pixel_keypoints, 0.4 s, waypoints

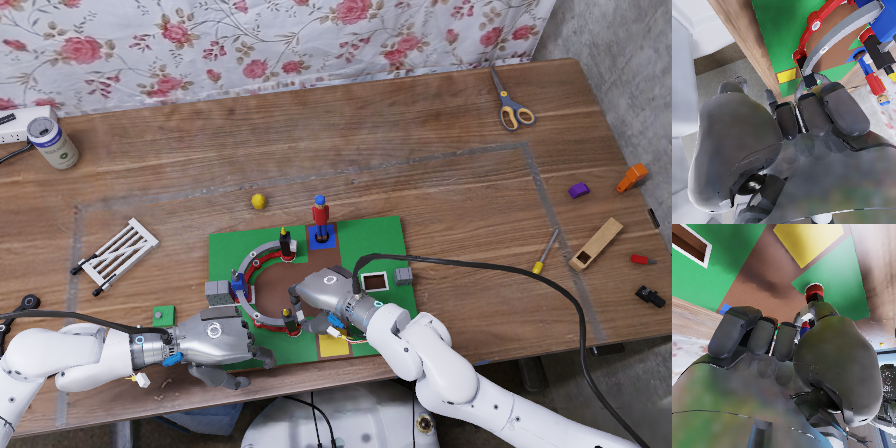R -64 173 988, -22 51 83, 30 85 -44, 12, tips -61 -155 222, -63 -179 226, -24 -140 128, -9 -151 127, 10 -155 115. L -138 253 911, 26 50 82, 76 -63 14, 32, tips -68 152 208, -67 193 209, -31 151 116, -11 156 108, 6 158 101. Camera 1037, 0 -45 -89

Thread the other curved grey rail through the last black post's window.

R475602498462630497466650499t500500500i500500500 L390688500433704500407738500t500500500i500500500r500500500l500500500
